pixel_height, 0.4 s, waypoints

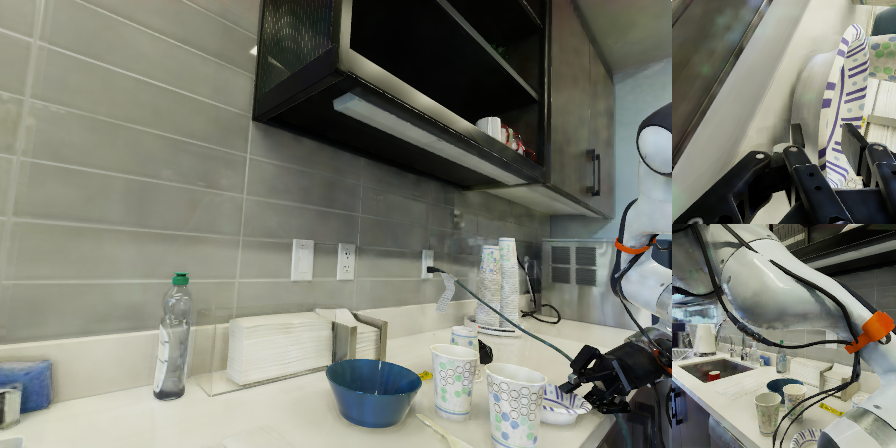R 487 257 675, -87 50 -1, -50 -86 1, 30. Camera 289, -1 -8 100, 100 -7 0

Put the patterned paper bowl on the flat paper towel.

R573403023501500496500
